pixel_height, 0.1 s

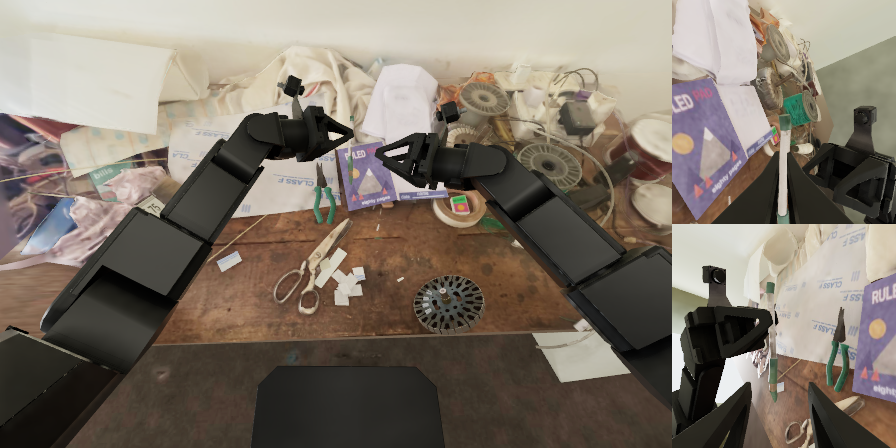R 86 407 367, -86 29 41, 43 86 28, 43. L 17 404 423, 88 31 36, 43 -84 -33, 6. Base. Camera 600, -1 87 50, 100 1 0

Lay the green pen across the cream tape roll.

R383158192500500500499 L349135197500500499495 B500500500
